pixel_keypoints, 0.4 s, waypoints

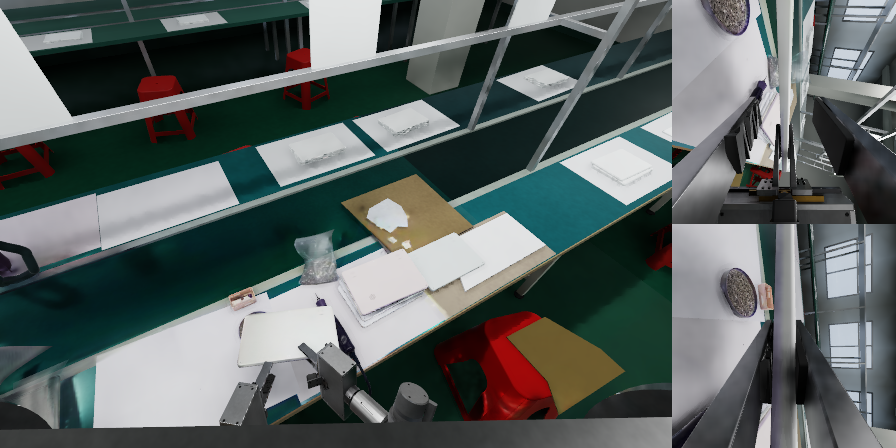R -82 327 826, -69 -33 64, -4 -88 -48, 10. L -162 360 769, 18 -48 86, -4 -88 -48, 39. Base. Camera 1017, 2 -66 -75

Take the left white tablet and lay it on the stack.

R539669637505641608505633614 L412798498431712501435732496 B500500500
